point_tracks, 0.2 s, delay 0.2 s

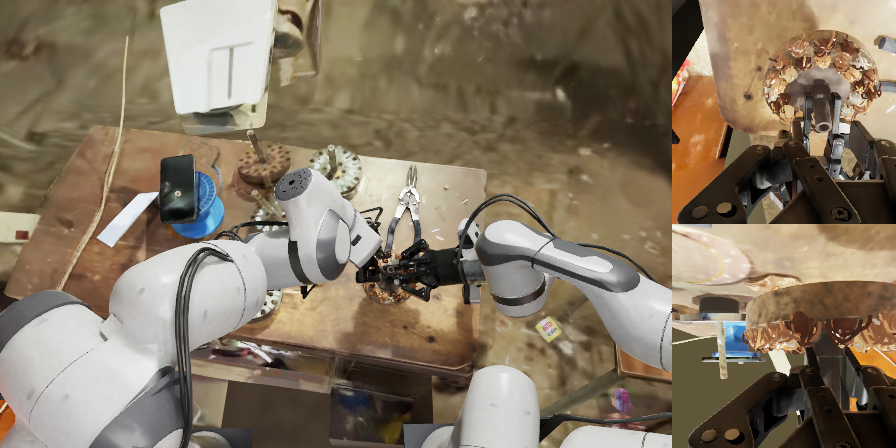R 115 108 1111, -88 16 45, -7 89 -45, 23. L 93 86 1062, 47 43 77, 6 -88 46, 41. Camera 1170, -2 -45 -89
0: (443.5, 267.4, 1.057)
1: (389.6, 265.0, 1.121)
2: (389.2, 283.5, 1.101)
10: (355.7, 241.8, 0.970)
11: (381.5, 252.2, 1.076)
12: (380.9, 279.2, 1.048)

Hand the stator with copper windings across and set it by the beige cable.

0: (443.8, 267.2, 1.058)
1: (389.8, 269.8, 1.116)
2: (389.6, 278.4, 1.107)
10: (361.2, 245.3, 0.986)
11: (386.2, 255.1, 1.092)
12: (385.4, 281.8, 1.065)
